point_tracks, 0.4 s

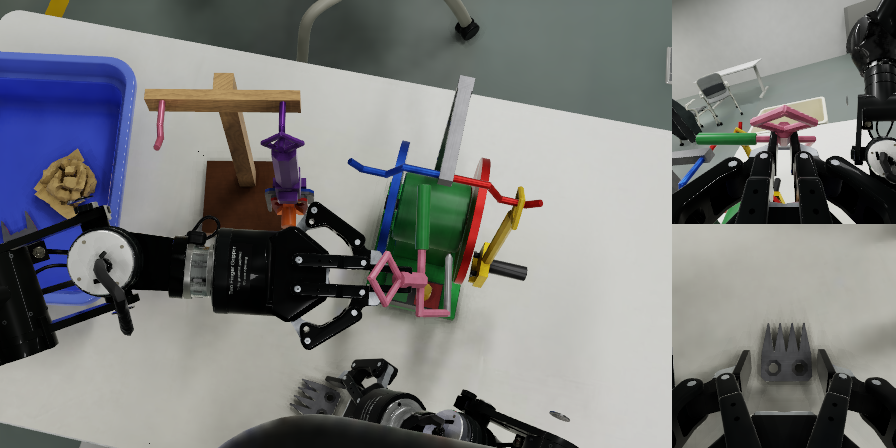R -16 229 1001, -56 4 83, 44 -83 33, 62. L 55 50 713, 100 6 7, -5 100 -7, 14. Camera 1034, 0 -36 -93
0: (380.3, 421.5, 0.902)
1: (308.4, 435.5, 0.988)
2: (337.2, 376.3, 1.015)
10: (262.8, 272.7, 0.704)
11: (395.9, 298.2, 0.711)
12: (397.5, 260.8, 0.714)

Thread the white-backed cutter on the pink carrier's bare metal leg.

0: (380.3, 421.4, 0.902)
1: (315.9, 419.6, 0.995)
2: (330.2, 390.2, 1.008)
10: (262.8, 272.6, 0.704)
11: (396.2, 290.7, 0.712)
12: (397.2, 268.5, 0.713)
